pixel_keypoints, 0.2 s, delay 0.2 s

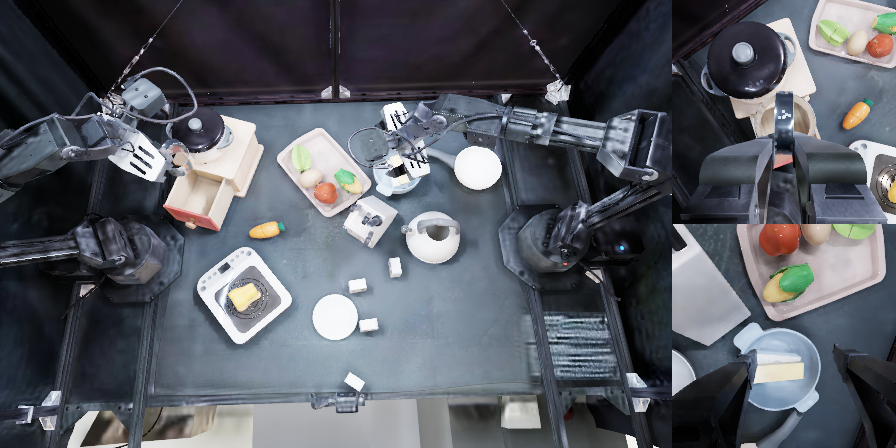R 100 -139 916, -38 22 90, -36 -93 7, 59. L -318 -125 799, 25 -5 97, 81 56 -18, 6. Camera 974, 0 -34 -94

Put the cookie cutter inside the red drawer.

R577369500552426500540379500 L300412574346421565338414563
